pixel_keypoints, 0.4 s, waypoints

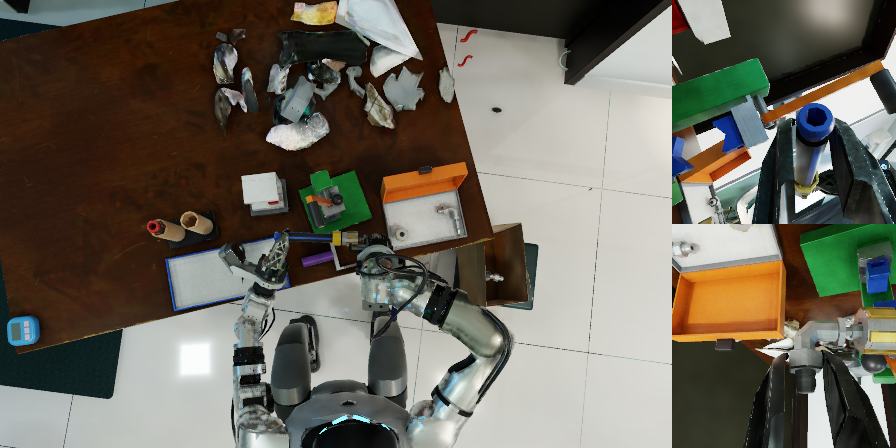R 77 27 998, 5 -41 91, -100 -2 4, 19. L -99 23 1027, 38 -86 -33, -4 34 -94, 18. Camera 1189, 0 -10 -99

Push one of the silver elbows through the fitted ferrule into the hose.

R537564499539519500529519499 L430592500450520508451515492
